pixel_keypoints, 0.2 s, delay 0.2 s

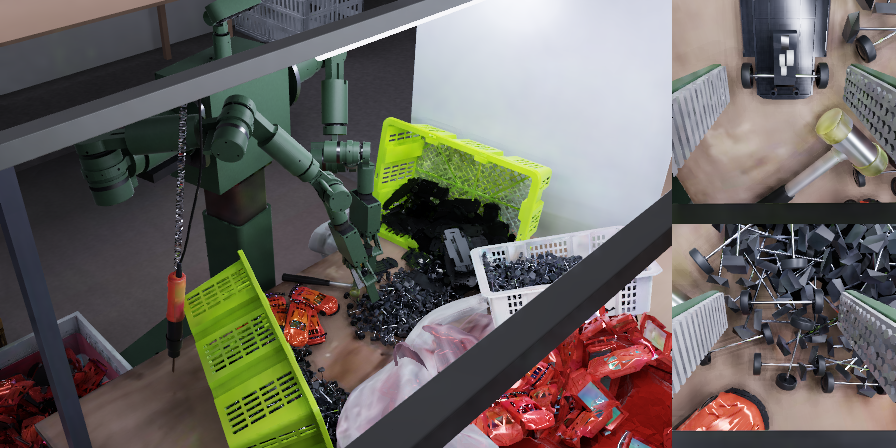R 82 175 1935, 31 79 53, 42 38 -82, 68. L 75 106 2063, 0 83 56, 51 48 -71, 69. Camera 1292, 0 -83 -56

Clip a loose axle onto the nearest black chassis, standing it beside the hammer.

R519552502525594501539615504 L528508503535573504520550501
